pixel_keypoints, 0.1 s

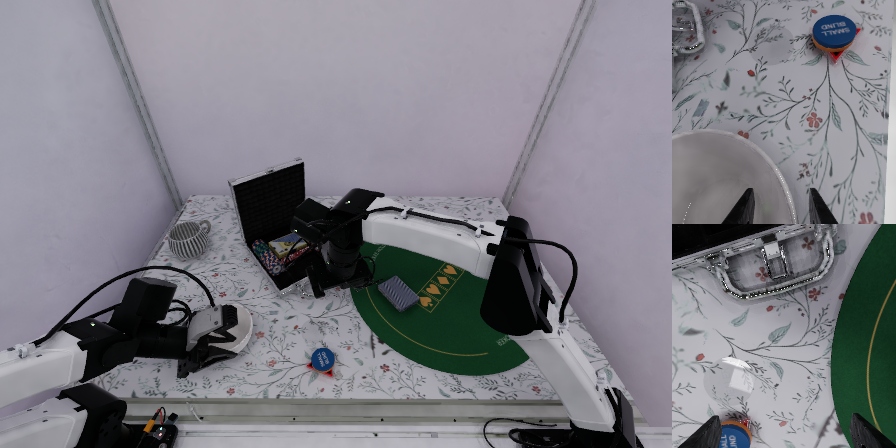R 3 141 686, -7 63 77, 93 -23 28, 77. L -213 248 635, 71 33 62, 28 68 -68, 32. Camera 656, 0 -77 -64

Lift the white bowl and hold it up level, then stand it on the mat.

R506552500481605502521587499 L334680508397703512395671505
